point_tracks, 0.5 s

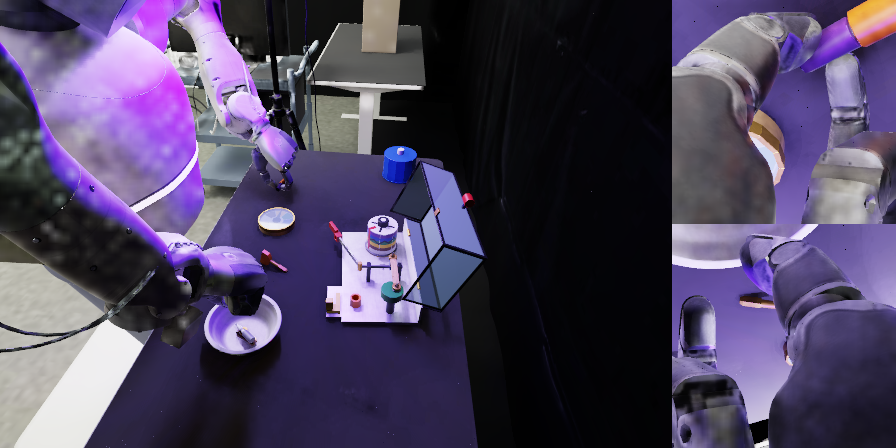R -162 127 694, 0 64 77, -92 29 -25, 26, tips -48 -74 194, -45 -110 199, -27 -77 97, -7 -80 92, 12 -87 82. L -156 -99 1114, -2 71 70, 98 14 -11, 9, tips -43 82 186, -42 105 191, -27 81 97, -7 82 90, 12 88 79. Camera 653, 0 -78 -63
0: (226.5, 257.7, 0.601)
1: (254.0, 293.9, 0.699)
2: (227.7, 303.0, 0.688)
3: (-0.048, -0.074, 0.194)
4: (-0.045, -0.110, 0.199)
5: (-0.027, -0.077, 0.097)
6: (-0.007, -0.080, 0.092)
7: (0.012, -0.087, 0.082)
10: (275.5, 150.8, 1.030)
11: (284.2, 188.3, 1.112)
12: (273.8, 187.0, 1.116)
13: (-0.043, 0.082, 0.186)
14: (-0.042, 0.105, 0.191)
15: (-0.027, 0.081, 0.097)
16: (-0.007, 0.082, 0.090)
17: (0.012, 0.088, 0.079)

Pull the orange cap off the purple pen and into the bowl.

0: (264.4, 266.4, 0.611)
1: (287.0, 275.3, 0.728)
2: (260.0, 277.1, 0.726)
3: (-0.048, -0.075, 0.194)
4: (-0.045, -0.110, 0.198)
10: (310.3, 147.1, 0.960)
11: (307.2, 193.4, 1.019)
12: (299.3, 192.0, 1.018)
